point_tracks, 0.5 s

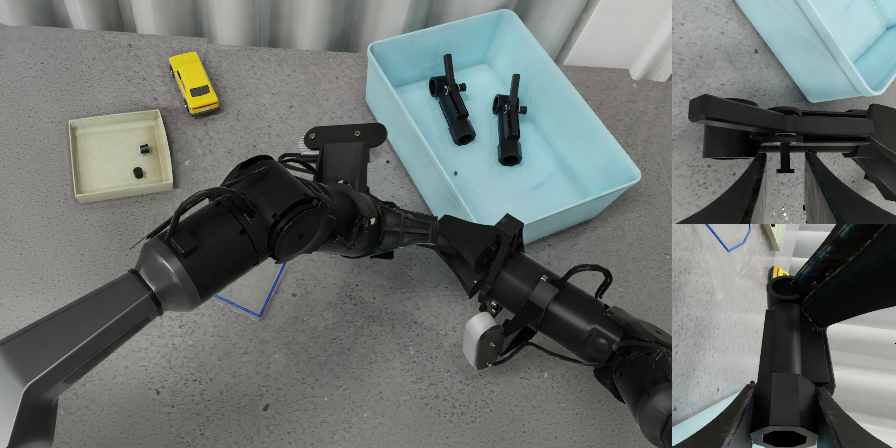R 122 17 687, -71 -52 48, -7 -62 -78, 30. L 48 9 667, 44 11 89, 89 5 -45, 17. Camera 714, 11 -50 -86
0: (548.5, 304.5, 0.629)
1: (449.4, 253.2, 0.706)
2: (452.4, 225.1, 0.667)
10: (329.7, 219.1, 0.560)
11: (399.0, 233.9, 0.658)
12: (365.6, 231.8, 0.675)

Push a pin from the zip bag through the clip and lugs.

0: (548.5, 304.5, 0.629)
1: (450.2, 245.2, 0.695)
2: (451.5, 233.9, 0.679)
10: (326.3, 233.1, 0.554)
11: (396.0, 246.9, 0.653)
12: (362.6, 244.5, 0.669)
